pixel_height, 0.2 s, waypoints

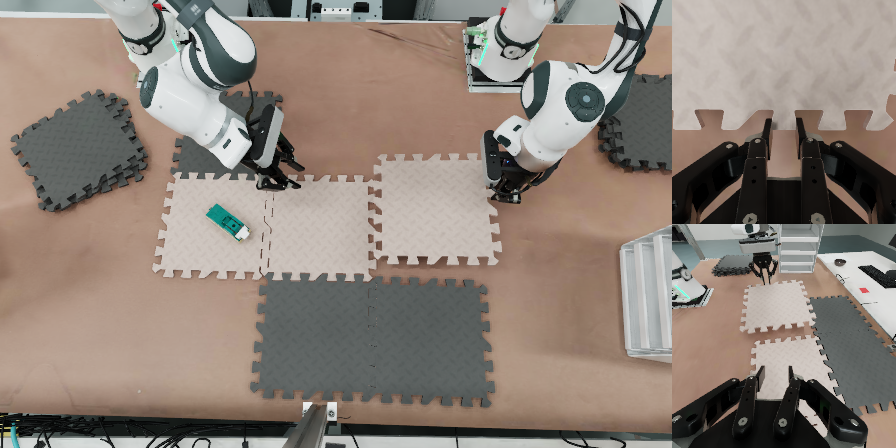R -97 828 397, 64 76 -11, -18 0 -98, 42. L 388 925 399, -7 100 -4, 3 5 100, 25. Camera 1041, -1 95 32, 100 1 0

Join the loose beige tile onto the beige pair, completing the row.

R297177213501501500501 L485202087502500492475
